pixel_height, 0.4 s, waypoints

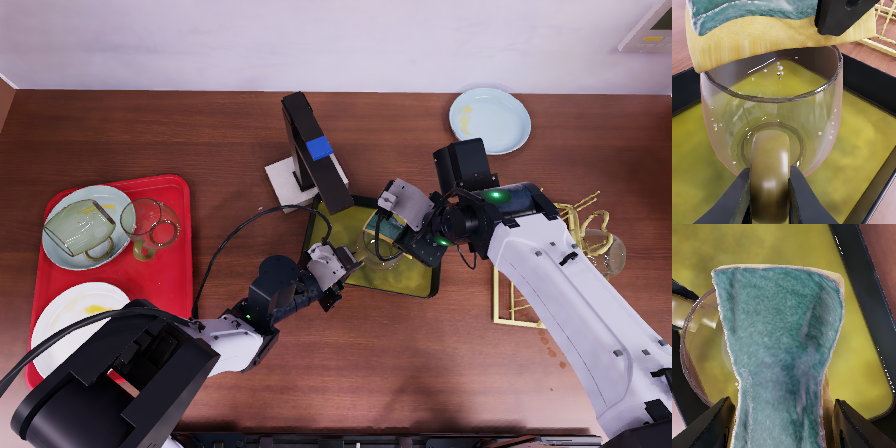R 120 586 205, -32 93 20, 54 0 84, 45. L 32 641 173, 78 35 51, 55 -1 -83, 17. Camera 707, 0 93 36, 100 0 0

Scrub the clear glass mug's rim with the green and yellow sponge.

R419224109498497497455 L354262066501500499483
